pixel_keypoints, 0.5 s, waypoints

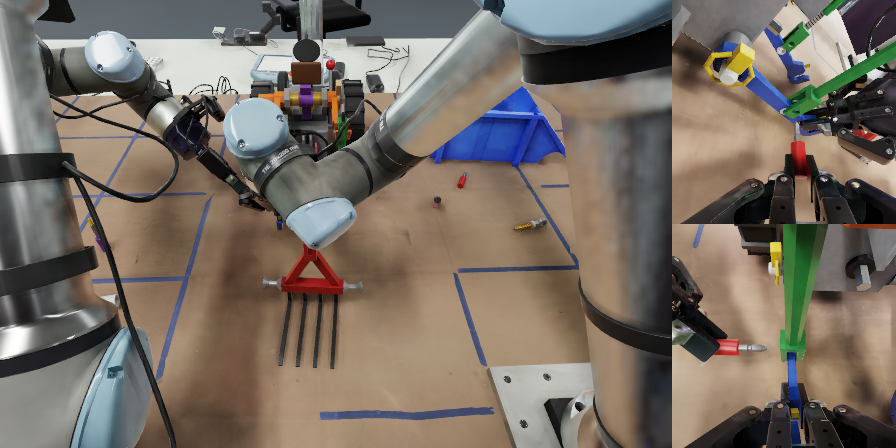R -111 -29 763, -5 27 96, 100 -6 7, 11. L -191 -73 779, 72 69 3, 5 0 -100, 14. Camera 562, 1 -71 -70

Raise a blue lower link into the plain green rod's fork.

R431417485434467480444468478 L361383500404444509406446491
